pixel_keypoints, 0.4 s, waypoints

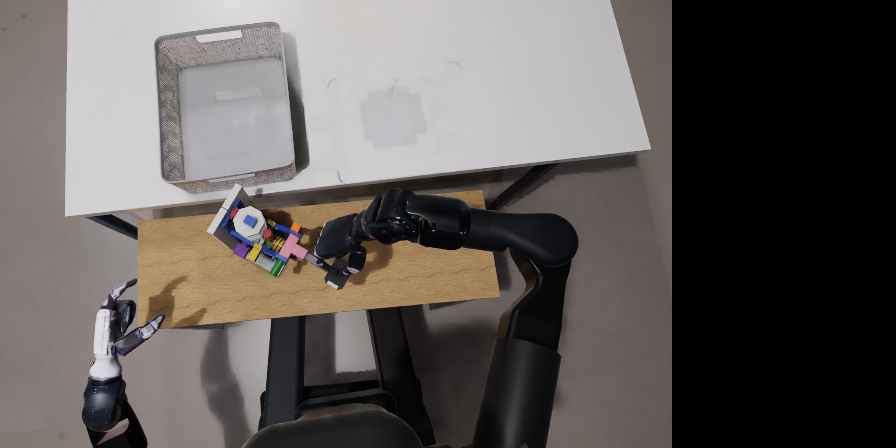R 4 98 924, -6 90 44, -94 -21 28, 0, tips -53 97 156, -57 123 167, -48 91 112, -66 101 104, -85 106 97. L -340 139 871, 83 -55 4, -54 -83 -16, 69, tips -5 80 163, -6 166 169, 13 109 112, 26 107 111, 47 108 113. Camera 1061, -1 -22 -97

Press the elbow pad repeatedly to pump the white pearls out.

R506488489507575490497571490t500499500m500500500 L256671500296584499328647500t500501500i500500500m500500500
